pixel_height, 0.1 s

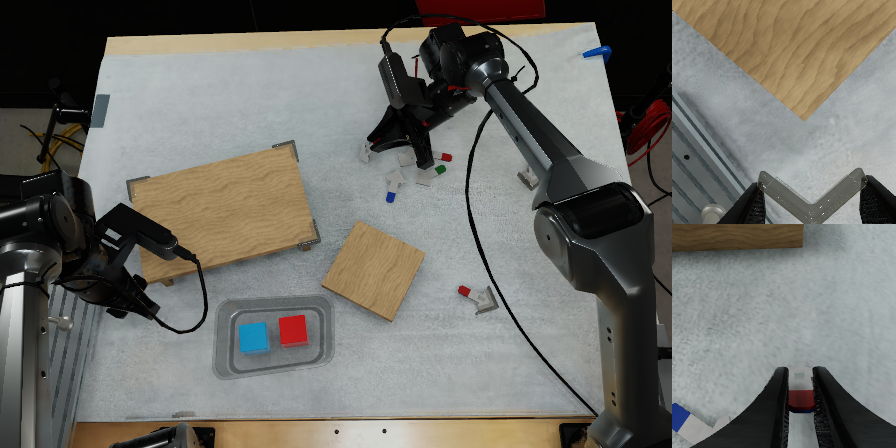R 49 787 439, -73 66 -17, -24 -1 97, 12. L -298 727 182, 0 100 0, 87 0 -50, 44. Camera 837, -2 93 36, 100 2 0

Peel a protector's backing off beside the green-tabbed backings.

R378142049500500500517 L126292102500500500456
